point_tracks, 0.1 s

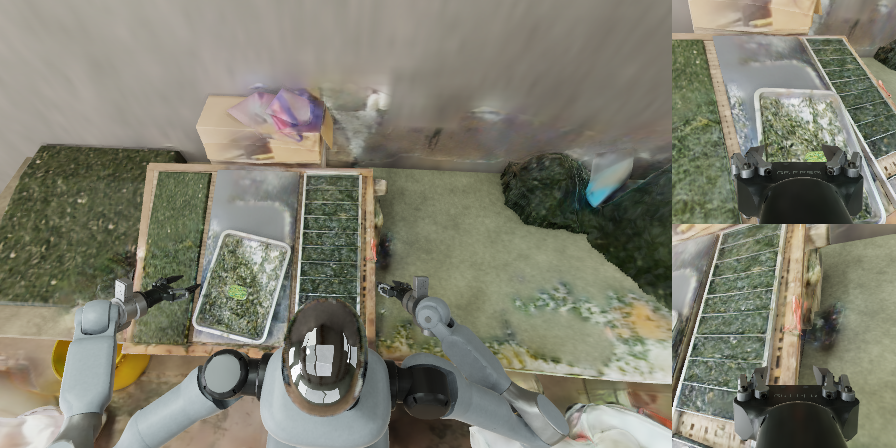R 178 208 1270, -32 -16 93, 95 2 33, 65. L -488 189 1181, 47 -22 86, 87 28 -40, 82. Camera 1388, 1 -54 -84
0: (401.7, 293.2, 1.158)
1: (374.6, 282.2, 1.256)
2: (395.7, 281.4, 1.284)
10: (158.5, 294.4, 1.078)
11: (201.6, 285.7, 1.160)
12: (180.2, 275.2, 1.201)

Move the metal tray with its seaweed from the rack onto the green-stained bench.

0: (395.6, 289.0, 1.160)
1: (369.3, 278.9, 1.258)
2: (388.2, 278.5, 1.285)
10: (157.7, 294.3, 1.087)
11: (200.1, 285.9, 1.168)
12: (180.7, 276.4, 1.209)
